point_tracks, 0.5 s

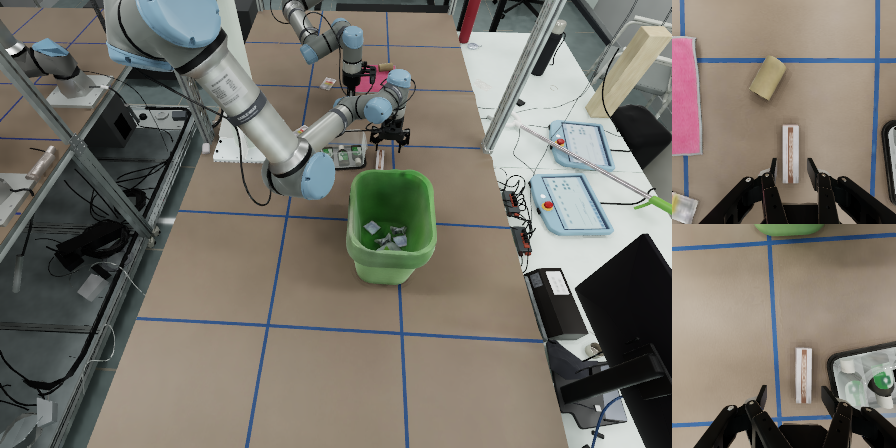R 202 -288 1353, 1 57 83, -99 -10 7, 84. L 66 -520 1523, 1 57 82, -5 82 -57, 49. Camera 1021, -1 -57 -82
0: (391.6, 125.8, 1.254)
1: (401.0, 151.4, 1.349)
2: (374.5, 149.3, 1.357)
10: (351.6, 81.2, 1.424)
11: (350.7, 110.9, 1.503)
12: (351.1, 101.1, 1.542)

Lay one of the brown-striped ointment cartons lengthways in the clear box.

0: (389.9, 134.7, 1.286)
1: (399.2, 159.2, 1.381)
2: (373.3, 156.9, 1.389)
10: (351.6, 81.2, 1.424)
11: (350.7, 110.9, 1.503)
12: (351.2, 101.1, 1.542)
